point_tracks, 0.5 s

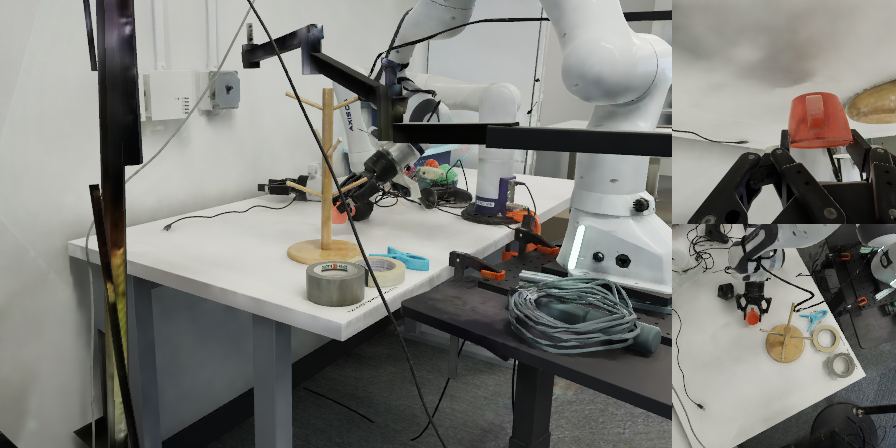R 2 -43 1467, -75 65 -10, 32 23 -92, 57. Camera 391, 1 -97 -25
0: (374.9, 173.1, 1.479)
1: (331.9, 202.8, 1.502)
2: (342.4, 209.3, 1.432)

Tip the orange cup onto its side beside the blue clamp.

0: (379.0, 165.6, 1.473)
1: (339.6, 198.5, 1.479)
2: (345.2, 201.9, 1.446)
